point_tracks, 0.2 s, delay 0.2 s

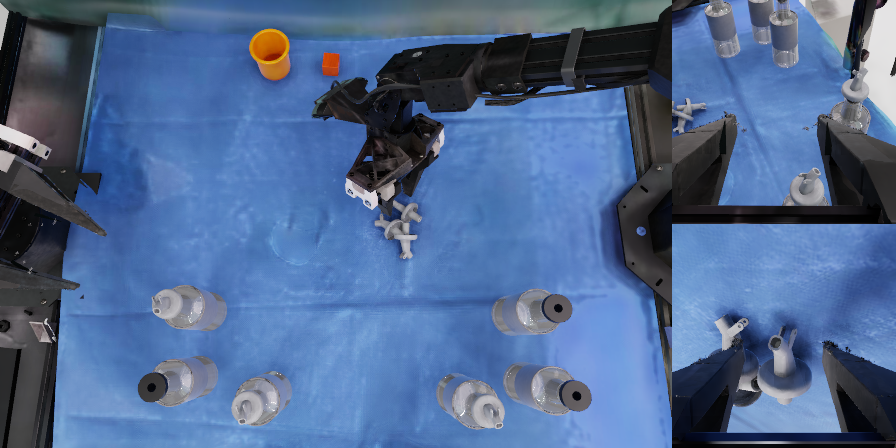R 87 -37 682, 8 61 79, 68 -61 40, 42. L -216 26 395, 89 39 21, -37 92 -15, 42. Camera 680, -4 -24 -97
0: (398.2, 135.3, 0.587)
1: (382.3, 211.0, 0.670)
2: (409.4, 185.8, 0.694)
10: (-78.1, 196.9, 0.369)
11: (60.3, 290.1, 0.390)
12: (93.9, 220.8, 0.400)

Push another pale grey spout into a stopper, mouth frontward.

0: (403.3, 139.6, 0.585)
1: (386.9, 215.3, 0.668)
2: (414.4, 189.3, 0.693)
10: (-78.0, 196.7, 0.369)
11: (60.1, 290.4, 0.390)
12: (94.1, 220.5, 0.400)
